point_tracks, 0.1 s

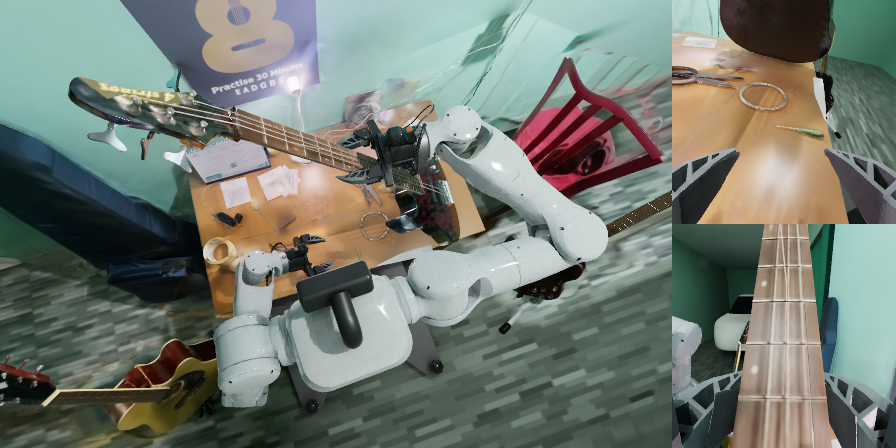R 8 -124 742, -97 25 -1, -25 -94 25, 53. L -29 93 1183, 84 -16 52, 40 83 -39, 79. Camera 1245, -1 -24 -97
0: (395.0, 150.7, 0.743)
1: (344.5, 180.7, 0.733)
2: (335.7, 149.5, 0.751)
10: (295.2, 259.2, 1.121)
11: (333.1, 264.6, 1.164)
12: (321.7, 239.2, 1.202)

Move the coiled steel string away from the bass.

0: (395.8, 149.4, 0.740)
1: (342.5, 170.2, 0.734)
2: (338.7, 156.4, 0.742)
10: (316.8, 245.7, 1.137)
11: (351.9, 256.9, 1.181)
12: (343.9, 230.4, 1.218)
